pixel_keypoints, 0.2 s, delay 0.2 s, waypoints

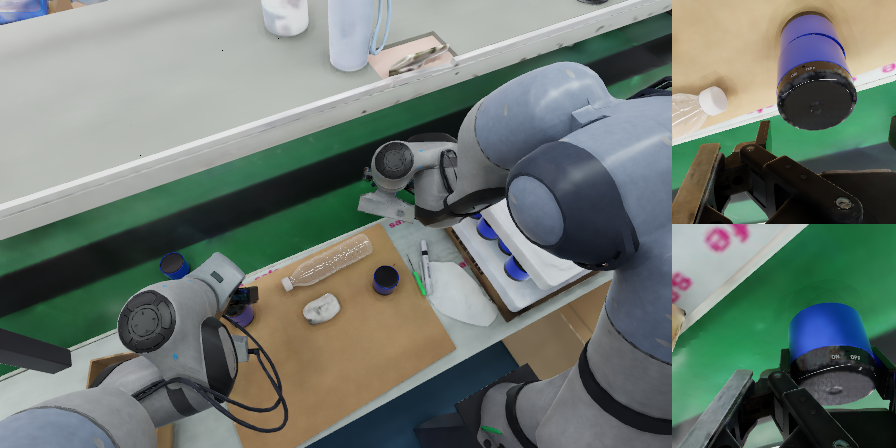R 148 -115 994, 12 1 99, -97 -22 12, 60. L -231 149 759, -3 11 99, -100 8 -4, 88. Camera 852, 0 -50 -87

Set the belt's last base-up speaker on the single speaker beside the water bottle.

R552446421560456431545450428 L356591498349591497403580500
